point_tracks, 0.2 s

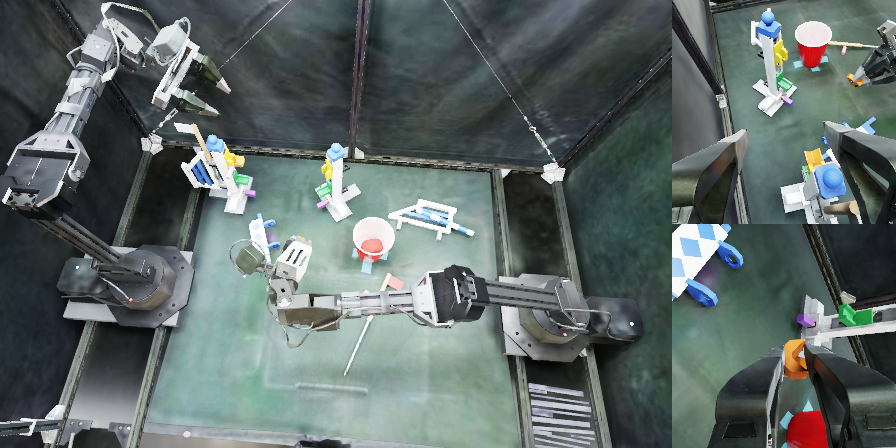R -102 42 930, -5 -54 84, 47 -75 -46, 15. L -241 -258 822, 81 44 39, -28 87 -40, 60. Camera 984, 1 -42 -91
0: (290.6, 274.7, 0.829)
1: (290.1, 247.0, 0.938)
2: (296.2, 236.3, 0.922)
10: (164.8, 66.8, 0.775)
11: (213.3, 115.3, 0.806)
12: (228.3, 86.9, 0.838)

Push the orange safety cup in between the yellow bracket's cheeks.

0: (291.5, 259.2, 0.853)
1: (293.6, 225.1, 0.947)
2: (296.1, 219.3, 0.935)
10: (164.8, 66.7, 0.775)
11: (213.1, 115.5, 0.806)
12: (228.3, 86.7, 0.838)
